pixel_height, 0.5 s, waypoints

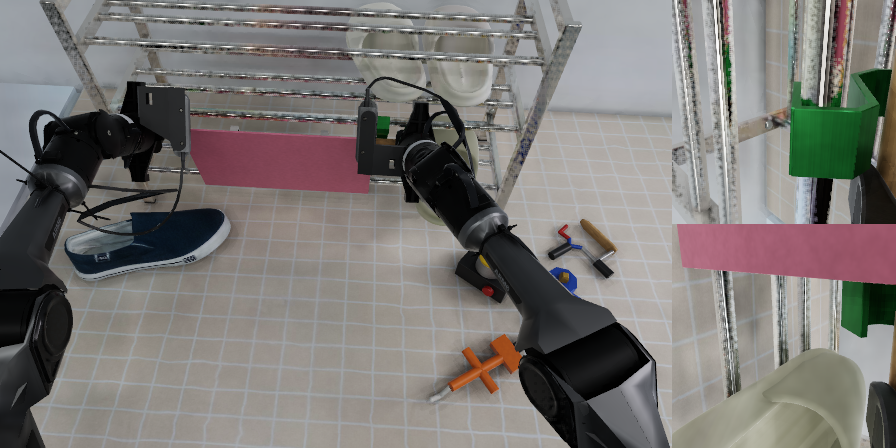R 111 586 572, -4 58 82, 4 -81 58, 9. L -286 585 601, 5 66 75, -5 75 -66, 10. Camera 764, 0 81 58, 100 0 0

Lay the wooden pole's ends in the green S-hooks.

R405145167498500500491 L161132167498500499490
